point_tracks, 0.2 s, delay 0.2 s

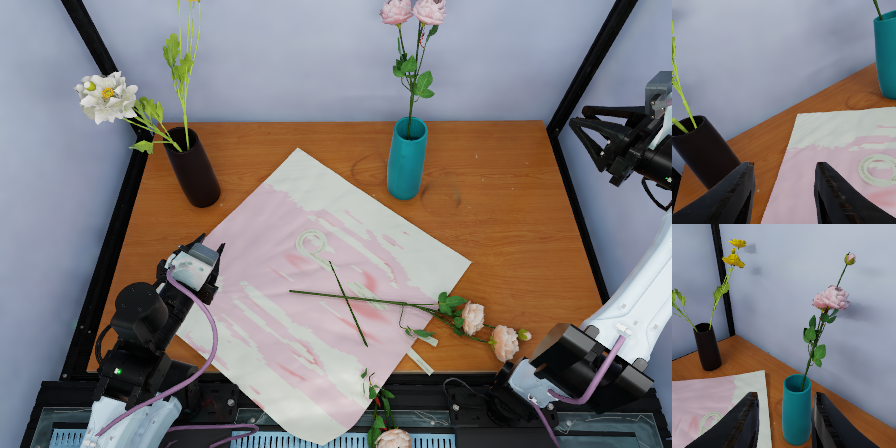R 345 -145 633, -67 -57 48, 74 -57 36, 26. L -222 37 810, 34 -75 57, 87 48 10, 30. Camera 959, -2 -53 -85
0: (674.1, 163.9, 0.576)
1: (576.7, 127.5, 0.625)
2: (594.8, 111.5, 0.641)
10: (173.7, 302.6, 0.743)
11: (223.1, 251.8, 0.813)
12: (197.7, 238.5, 0.808)

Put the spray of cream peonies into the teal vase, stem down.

0: (674.1, 163.9, 0.576)
1: (576.6, 127.5, 0.625)
2: (594.7, 111.5, 0.641)
10: (203.0, 302.8, 0.751)
11: (253.8, 289.5, 0.855)
12: (239.2, 266.8, 0.857)
